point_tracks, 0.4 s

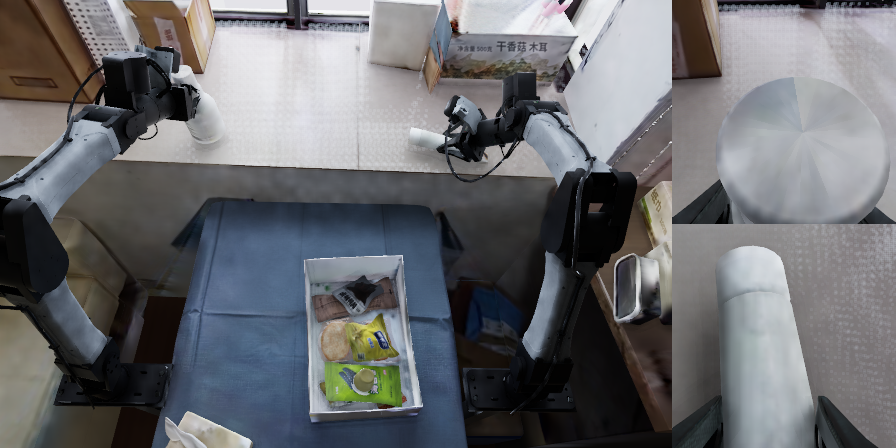R 256 -192 951, -66 2 75, 40 -84 37, 44. L -320 -278 867, 20 -48 85, 98 15 -15, 49. Camera 739, 2 -53 -85
0: (494.6, 132.0, 0.860)
1: (441.6, 152.3, 0.939)
2: (449.7, 131.4, 0.962)
10: (152.4, 106.7, 0.764)
11: (200.5, 94.9, 0.861)
12: (170.4, 91.6, 0.872)

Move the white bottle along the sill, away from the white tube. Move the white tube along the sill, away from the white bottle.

0: (492.7, 137.9, 0.874)
1: (438.2, 164.5, 0.943)
2: (450.4, 133.0, 0.984)
10: (153.0, 113.1, 0.773)
11: (209.2, 103.4, 0.869)
12: (164.1, 97.8, 0.885)
